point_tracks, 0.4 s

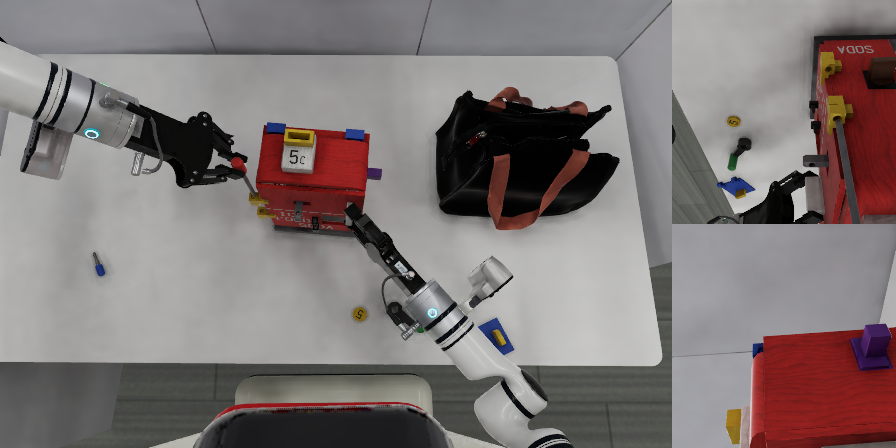R 28 -5 726, -64 -74 20, 1 26 97, 50. L -127 -72 613, 71 25 66, 12 -96 24, 13. Camera 866, 0 -25 -97
0: (410.4, 283.1, 0.702)
1: (356.0, 214.0, 0.692)
2: (354.4, 226.7, 0.759)
10: (139.4, 128.7, 0.534)
11: (235.9, 152.9, 0.617)
12: (231.3, 178.2, 0.609)

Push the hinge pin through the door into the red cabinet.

0: (410.4, 283.1, 0.701)
1: (355.5, 218.2, 0.713)
2: (354.9, 223.0, 0.738)
10: (142.8, 132.4, 0.544)
11: (236.0, 160.9, 0.626)
12: (233.4, 175.7, 0.621)
